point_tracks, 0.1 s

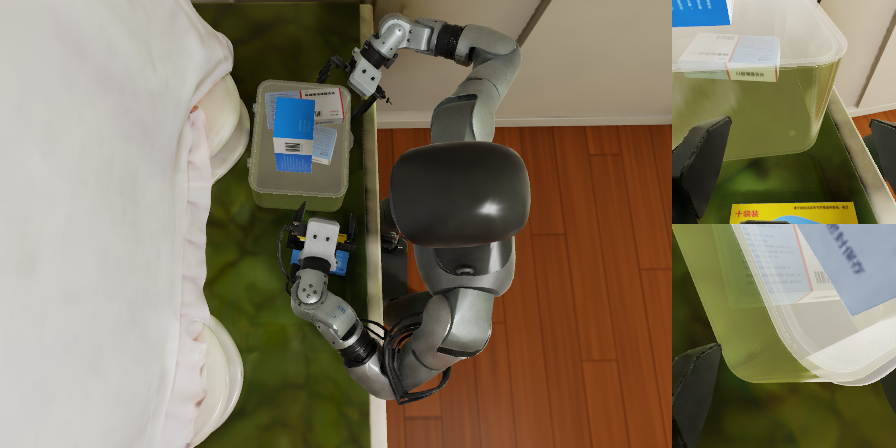R -4 -236 919, -63 65 43, -78 -54 -32, 82. L -13 -21 837, 18 -82 55, 98 22 -1, 81. Camera 945, 0 -22 -98
0: (374.5, 54.3, 0.867)
1: (353.7, 119.3, 0.936)
2: (313.2, 87.0, 0.903)
10: (314.7, 270.9, 0.771)
11: (356.4, 218.5, 0.837)
12: (301.0, 206.3, 0.838)

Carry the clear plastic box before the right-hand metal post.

0: (374.5, 54.6, 0.861)
1: (356.9, 121.7, 0.926)
2: (314.8, 93.2, 0.884)
10: (321.4, 251.9, 0.769)
11: (366.2, 203.6, 0.834)
12: (311.8, 185.7, 0.830)
